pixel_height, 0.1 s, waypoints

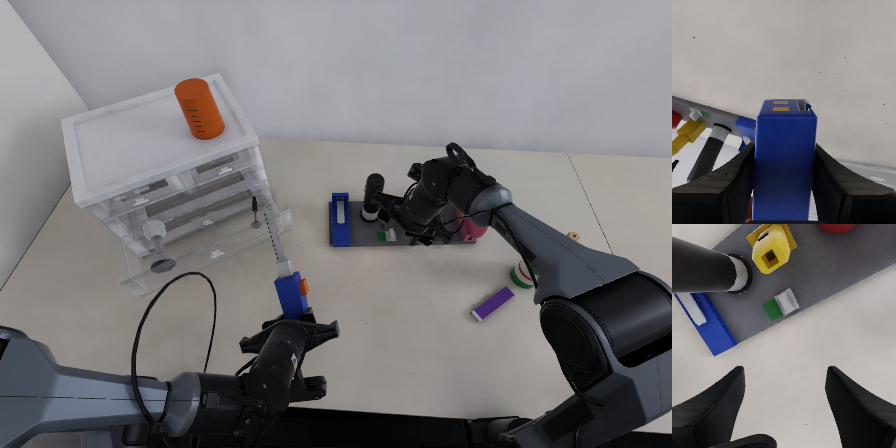R 135 581 345, -14 98 15, 86 20 -47, 63. L -65 600 171, 12 73 68, -96 25 -10, 37. Camera 709, 1 85 53, 100 -1 0

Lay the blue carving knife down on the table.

R384246133476534523501 L299308121526533511463
